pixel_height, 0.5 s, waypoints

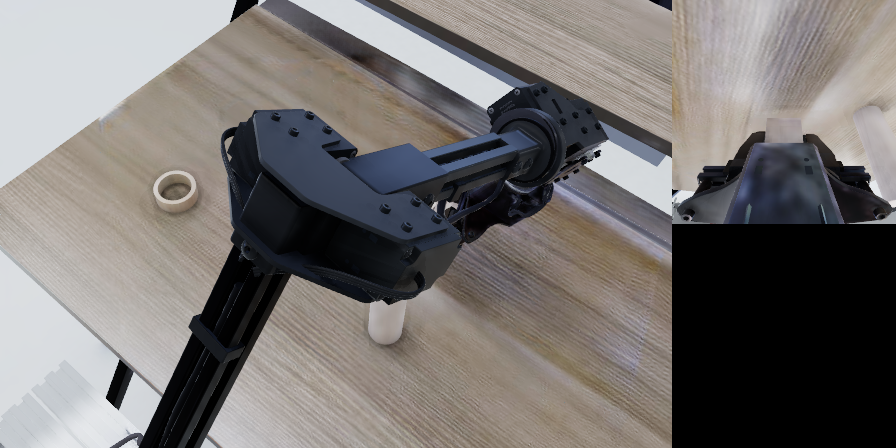R 96 542 386, -44 88 16, -33 0 -94, 29. Camera 602, 0 82 57, 100 0 0

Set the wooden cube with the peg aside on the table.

R472268022498492502471
